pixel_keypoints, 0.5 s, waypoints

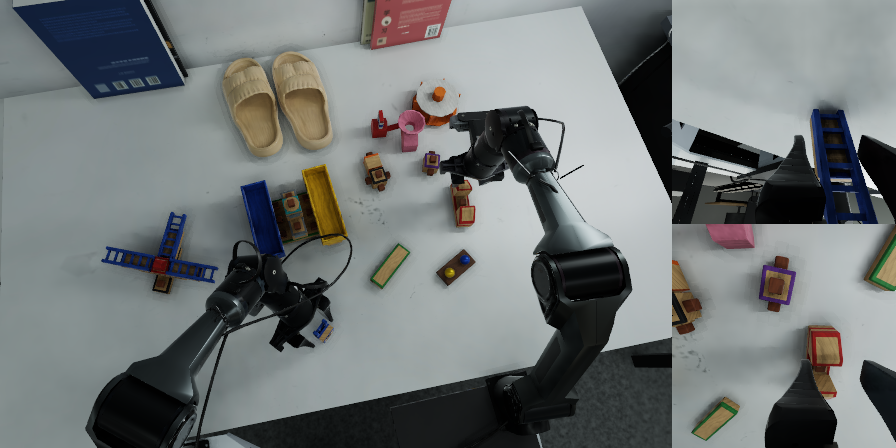R 262 -89 919, 0 29 96, 100 -7 2, 47. L -36 196 865, 40 55 73, 59 -77 25, 51. Camera 930, 0 -29 -96

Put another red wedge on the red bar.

R650395500613436500649432500 L453617512489643507477668517
